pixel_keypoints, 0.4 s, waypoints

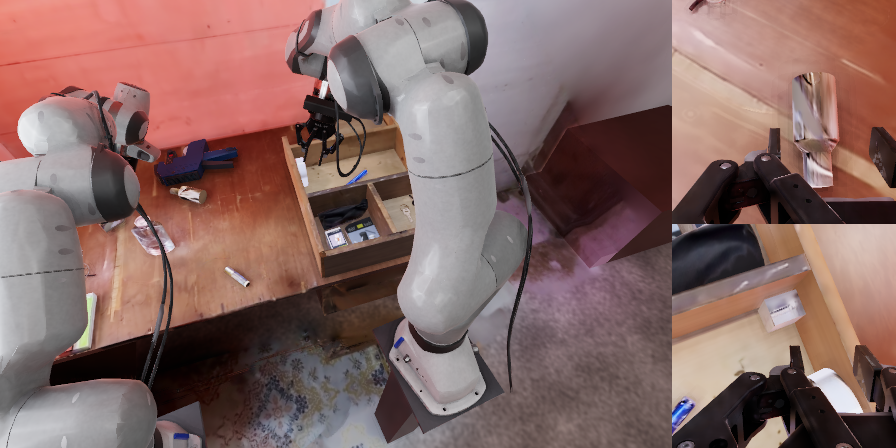R -67 -183 1038, -27 87 41, -96 -24 -11, 39. L -637 -57 1047, -38 84 38, -74 -53 42, 61. Camera 857, 0 -61 -79

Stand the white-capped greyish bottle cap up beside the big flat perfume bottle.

R526332540521397521502383545 L287414500275461498286480502
